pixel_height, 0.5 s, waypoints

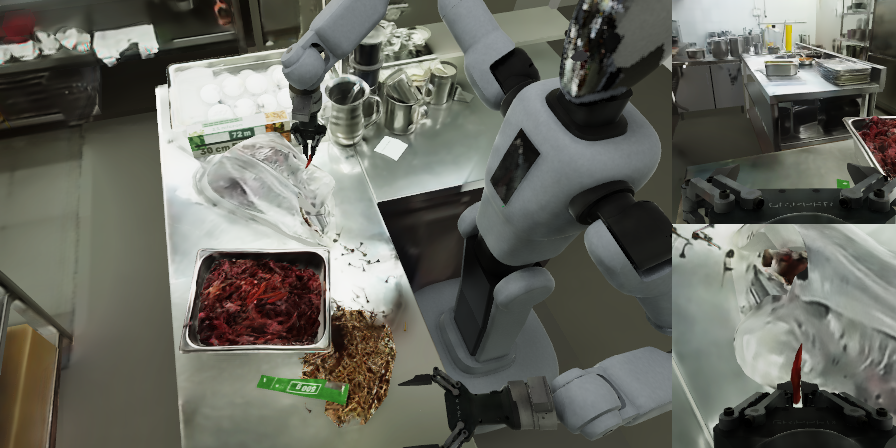R -65 938 904, 0 100 -1, -99 0 14, 9. L 117 841 204, -96 28 0, 0 1 100, 102. Camera 1091, 1 81 59, 100 -1 0

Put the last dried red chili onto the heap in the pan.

R300203183485476500498
